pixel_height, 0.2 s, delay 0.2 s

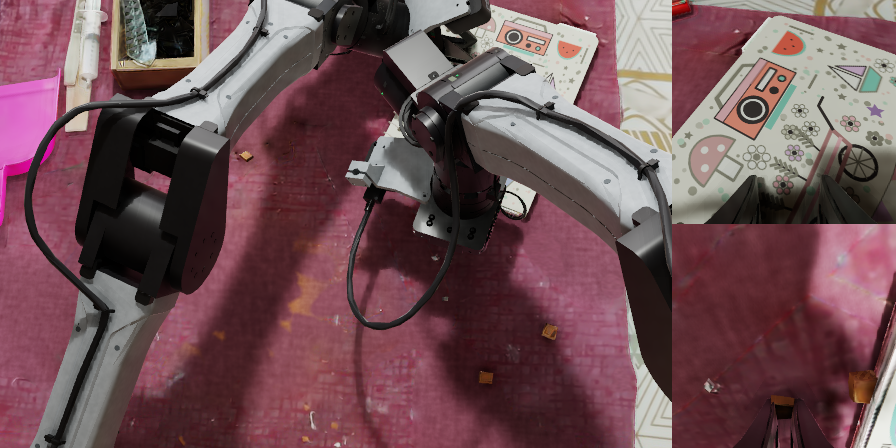R 70 826 318, 1 100 -2, 36 1 93, 10. L 86 816 512, 81 58 8, 9 1 -100, 30. Camera 840, -6 93 37, 100 6 0

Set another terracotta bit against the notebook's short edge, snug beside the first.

R459225016500501500519 L458068000497498506499
